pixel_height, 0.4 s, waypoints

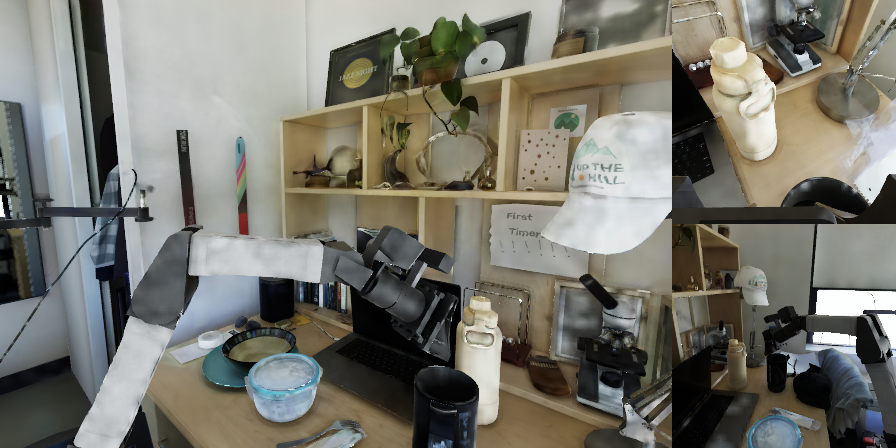R 175 300 546, 77 56 31, 37 -1 -93, 50. Camera 517, 0 13 99, 100 1 0

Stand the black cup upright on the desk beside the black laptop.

R434374163500502505501
